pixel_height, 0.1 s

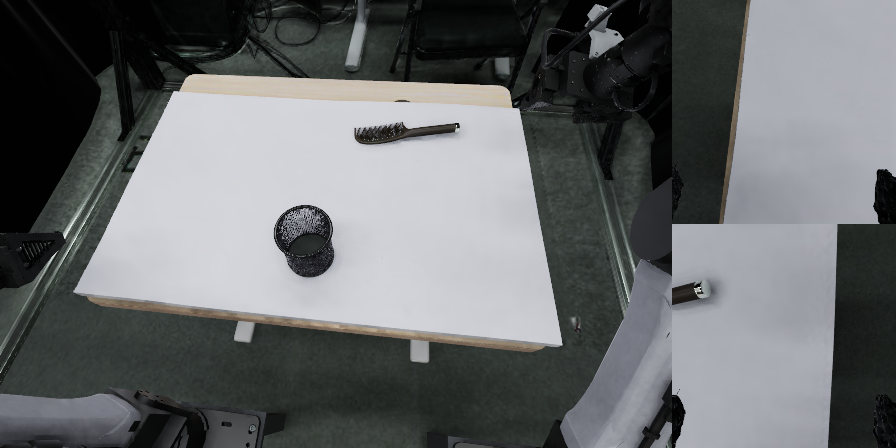R 332 426 431, -19 92 34, 96 25 -12, 92. L -459 427 214, 26 63 73, 96 -26 -12, 94. Camera 563, -5 88 47, 100 5 0

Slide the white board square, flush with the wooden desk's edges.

R552109137501500500499 L033241136
